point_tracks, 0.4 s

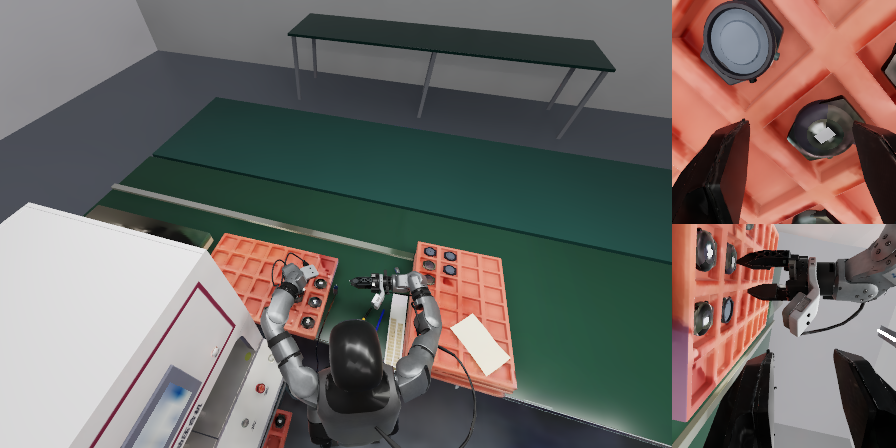R 63 210 1011, -99 1 14, -13 -48 -87, 33. L -151 250 1097, 0 49 87, 52 74 -42, 57. Camera 1104, 0 -63 -78
0: (387.5, 283.2, 0.994)
1: (354.0, 284.9, 1.034)
2: (352.9, 280.4, 0.988)
10: (293.1, 278.3, 0.993)
11: (301.9, 296.8, 1.081)
12: (292.7, 280.1, 1.113)

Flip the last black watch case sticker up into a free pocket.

0: (387.6, 282.6, 0.997)
1: (354.1, 284.5, 1.036)
2: (353.1, 279.5, 0.990)
10: (296.7, 277.0, 0.991)
11: (306.2, 291.3, 1.090)
12: (291.1, 278.6, 1.108)
